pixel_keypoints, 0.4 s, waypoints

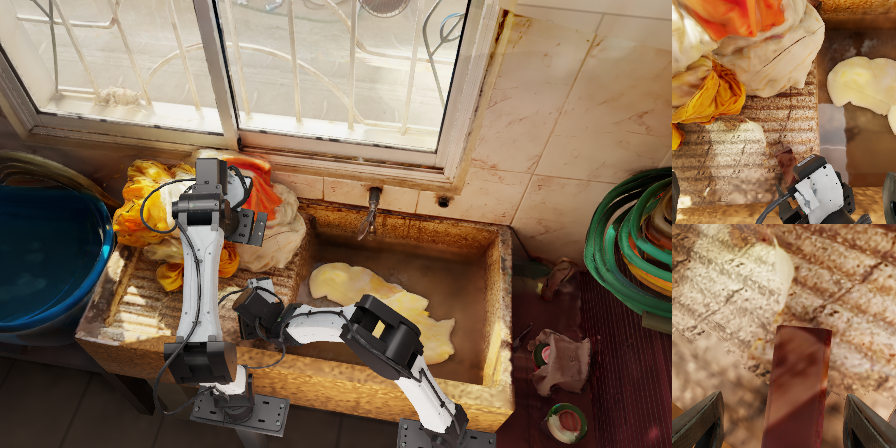R -195 225 1325, -38 2 92, 91 -14 38, 61. L -205 8 1139, 9 13 99, 98 16 -11, 98. Camera 1414, 0 -58 -81

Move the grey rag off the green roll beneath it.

R498620450469615463505605456 L385494500
